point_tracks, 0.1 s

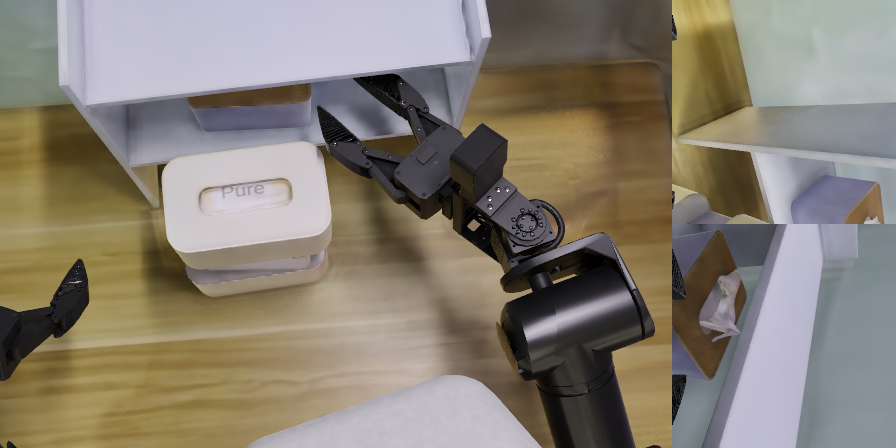R 5 -139 905, -69 -62 36, 71 -68 18, 50. L -322 25 914, 19 -62 76, 97 23 -6, 92. Camera 1124, 0 -26 -96
0: (422.0, 162.2, 0.862)
1: (318.0, 117.1, 0.899)
2: (363.6, 74.9, 0.912)
10: (-14.4, 325.0, 0.823)
11: (90.7, 258.7, 0.911)
12: (-7.0, 235.3, 0.918)

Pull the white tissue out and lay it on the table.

0: (410.5, 155.6, 0.868)
1: (307.5, 111.4, 0.905)
2: (352.7, 69.5, 0.917)
